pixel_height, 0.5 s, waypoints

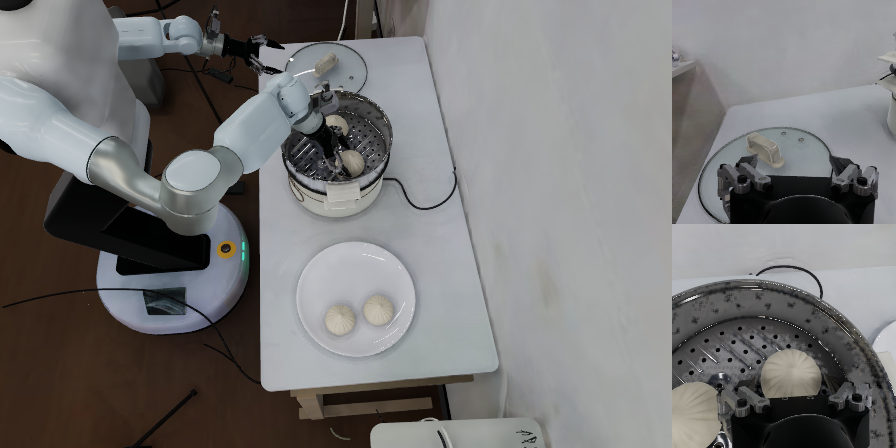R 34 1019 697, 50 87 1, 2 -1 -100, 89. L -170 1063 1115, 93 38 5, -1 15 -99, 90. Camera 1184, 0 89 45, 100 0 0

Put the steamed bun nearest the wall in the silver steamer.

R350147239500501500501
